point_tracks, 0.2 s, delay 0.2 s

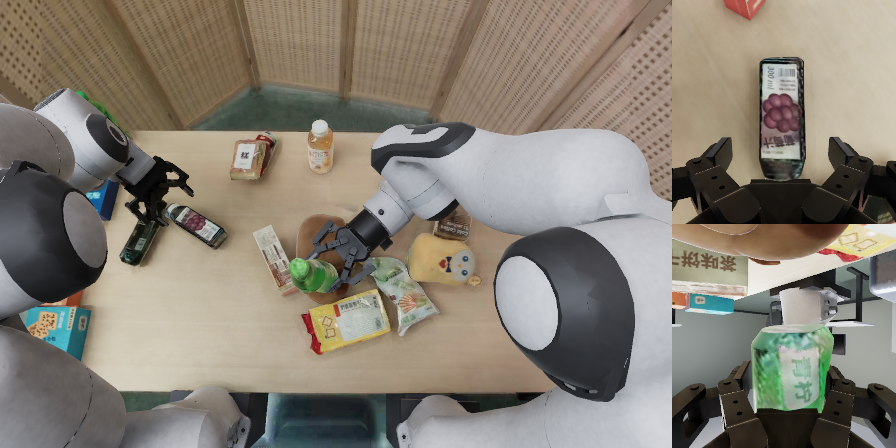R -31 101 733, -74 68 -3, 66 71 -25, 58. L -384 -38 883, 34 54 77, -53 79 -32, 85. Camera 900, 1 -36 -93
0: (364.4, 233.6, 0.736)
1: (308.2, 260.0, 0.742)
2: (333.3, 288.6, 0.723)
10: (140.4, 176.8, 0.790)
11: (163.0, 225.5, 0.866)
12: (191.8, 192.1, 0.899)

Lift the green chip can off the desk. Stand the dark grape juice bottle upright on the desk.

0: (363.9, 233.7, 0.741)
1: (314.1, 266.9, 0.740)
2: (326.2, 280.7, 0.730)
10: (140.0, 176.5, 0.788)
11: (162.7, 225.3, 0.864)
12: (191.7, 191.7, 0.897)
